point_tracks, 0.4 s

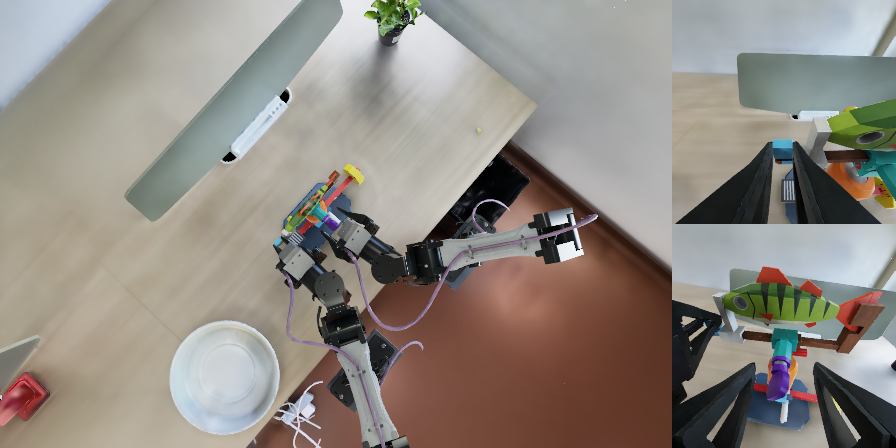R -5 -2 923, -78 -55 28, 56 -82 -5, 58. L -122 47 912, -70 -63 32, 67 -74 2, 18. Camera 1176, 0 -10 -100
0: (376.7, 253.3, 0.889)
1: (324.1, 237.2, 0.925)
2: (343.6, 208.7, 0.921)
10: (318.6, 281.3, 0.873)
11: (287.6, 238.7, 0.912)
12: (276.0, 251.3, 0.911)

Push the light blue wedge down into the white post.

0: (376.7, 253.3, 0.889)
1: (324.0, 237.4, 0.925)
2: (343.7, 208.5, 0.921)
10: (318.9, 279.9, 0.883)
11: (285.3, 240.5, 0.920)
12: (279.3, 247.0, 0.920)
